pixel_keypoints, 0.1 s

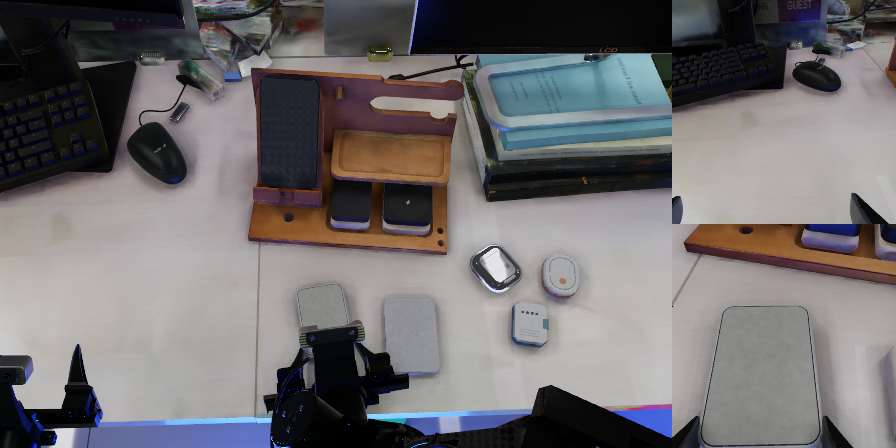R -8 159 871, -13 -51 85, 99 -14 7, 63. L -330 145 755, -3 -72 69, 100 1 6, 88. Camera 854, 1 -49 -87

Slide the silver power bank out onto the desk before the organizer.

R508796505456700505532681505 L169851500
